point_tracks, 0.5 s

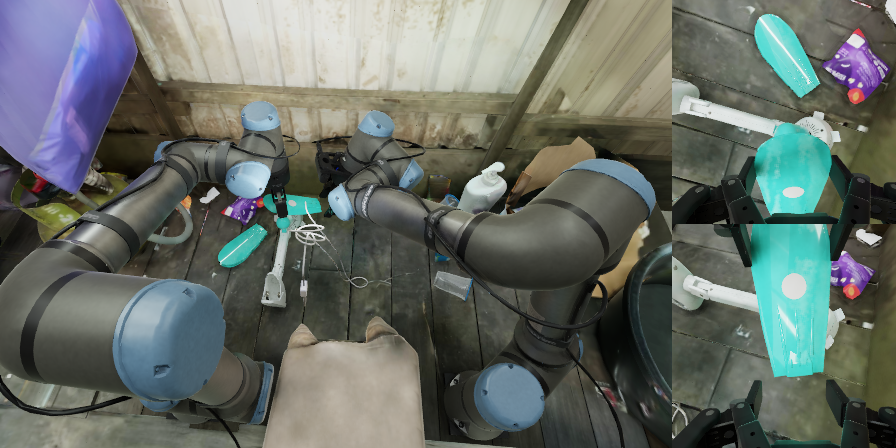R -31 -54 1016, -43 56 71, -20 -83 53, 67. L -153 -54 965, -2 53 85, -26 -82 51, 75. Camera 983, -1 -52 -86
0: (344.0, 178.7, 0.932)
1: (328.3, 217.7, 0.993)
2: (322.7, 193.8, 1.039)
10: (274.9, 176.6, 0.863)
11: (277.6, 191.1, 0.989)
12: (283.7, 218.6, 0.941)

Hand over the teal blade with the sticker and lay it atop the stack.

0: (347.8, 178.0, 0.929)
1: (331.8, 217.0, 0.991)
2: (326.1, 193.2, 1.037)
10: (257.9, 181.7, 0.864)
11: (266.2, 200.2, 0.981)
12: (272.5, 215.3, 0.955)
